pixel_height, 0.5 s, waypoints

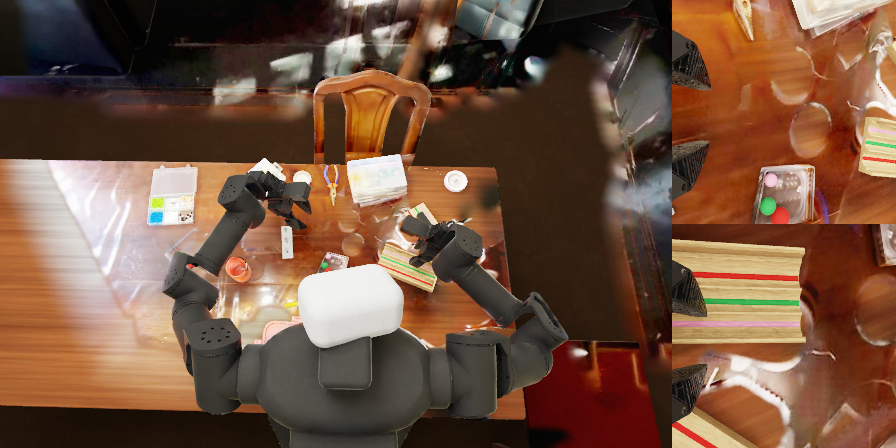R 245 1306 380, -24 96 10, 39 0 92, 41. L -105 1258 485, 48 87 -12, -24 0 -97, 44. Camera 1345, -1 94 35, 100 1 0

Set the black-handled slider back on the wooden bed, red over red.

R416251074500500500504 L307220087500500500501
